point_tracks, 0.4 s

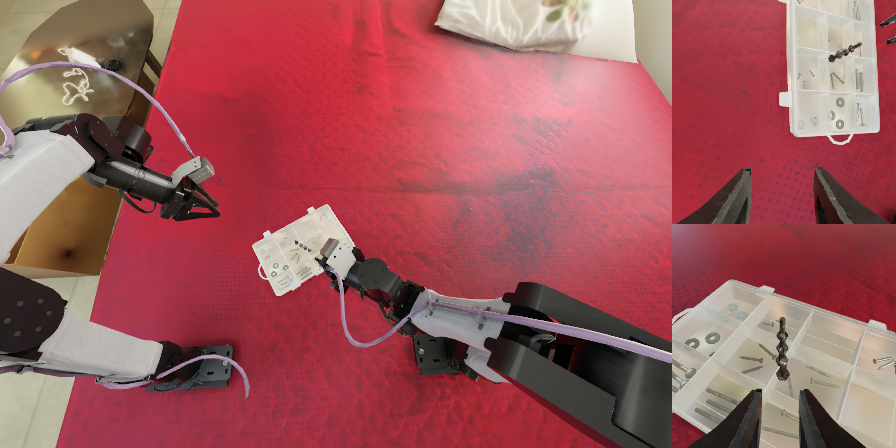R -33 80 565, -77 -33 55, 54 -79 28, 20. L -280 -36 522, 61 33 72, 46 60 -66, 33. Camera 633, 0 -34 -94
0: (363.2, 279.3, 0.499)
1: (318.0, 263.5, 0.559)
2: (326.9, 250.1, 0.570)
10: (149.2, 184.2, 0.435)
11: (213.7, 214.8, 0.505)
12: (211.2, 201.9, 0.540)

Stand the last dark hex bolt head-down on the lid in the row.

0: (371.8, 282.6, 0.478)
1: (322.2, 264.3, 0.530)
2: (331.6, 250.0, 0.541)
10: (149.1, 184.2, 0.435)
11: (213.6, 214.8, 0.505)
12: (211.1, 202.0, 0.539)
